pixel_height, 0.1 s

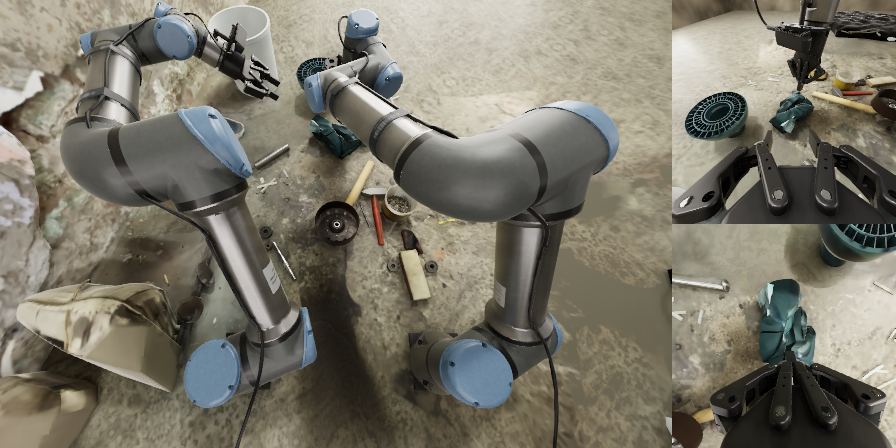R 31 637 666, -10 99 9, 67 0 74, 1. L -193 551 708, 77 64 3, 3 1 -100, 57. Camera 769, 0 92 40, 100 0 0

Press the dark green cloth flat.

R344122120498500498499 L276090219500500500499
